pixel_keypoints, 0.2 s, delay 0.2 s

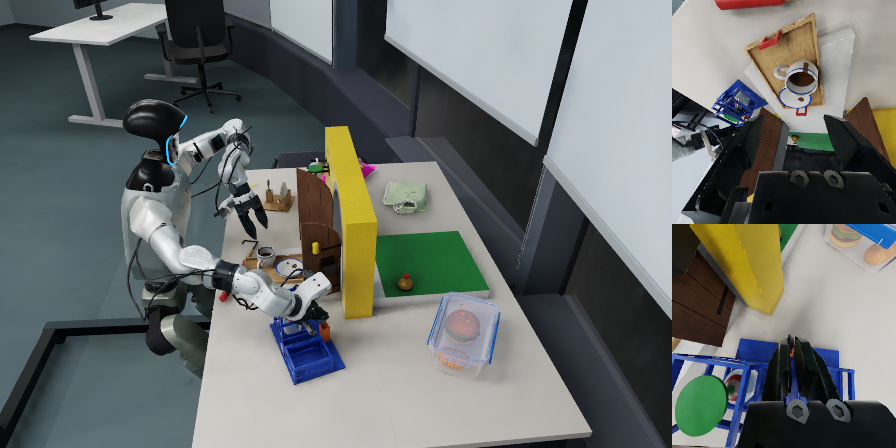R -27 211 1128, 60 32 73, 50 56 -66, 4. L -203 17 1303, 38 89 26, 28 -38 88, 67. Camera 909, 0 -82 -57

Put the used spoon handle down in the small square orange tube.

R454620501484628505493645496 L407449505430502508419519499
